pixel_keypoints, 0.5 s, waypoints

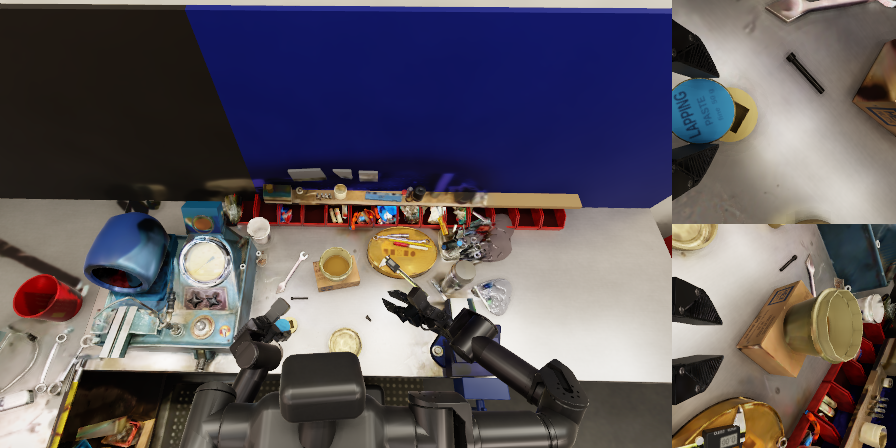R 188 266 1242, -57 -15 81, 66 -67 34, 28. L -202 384 1301, 25 21 95, 69 64 -32, 61. Camera 1402, -1 -45 -89

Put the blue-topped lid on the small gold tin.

R577628500547620499557601501 L440651522457654525450643514
